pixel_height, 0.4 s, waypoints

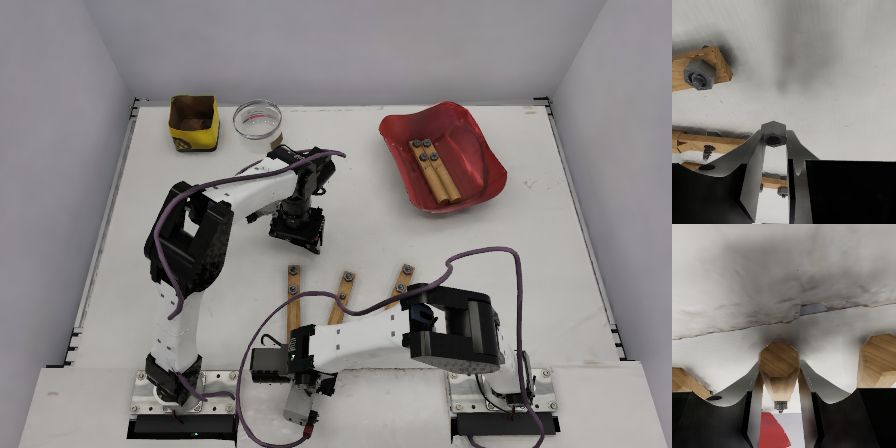R -14 961 260, 8 96 25, -96 1 28, 27. L -46 923 462, -3 100 -5, 24 6 97, 19. Camera 978, 0 87 49, 100 0 0

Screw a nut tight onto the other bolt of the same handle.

R328343018500500500473 L334270082505512497481
